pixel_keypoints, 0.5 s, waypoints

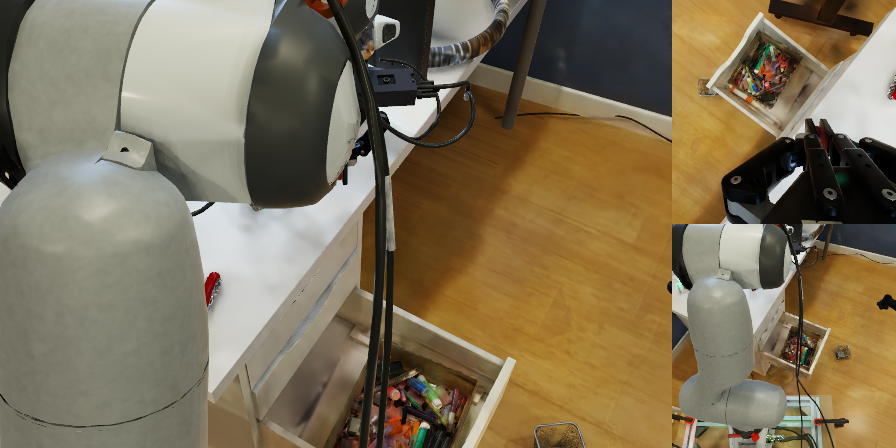R 4 -67 989, 1 82 57, -99 7 -8, 10. Camera 900, 0 -62 -78

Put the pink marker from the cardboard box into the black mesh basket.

R427225562435351549422350552
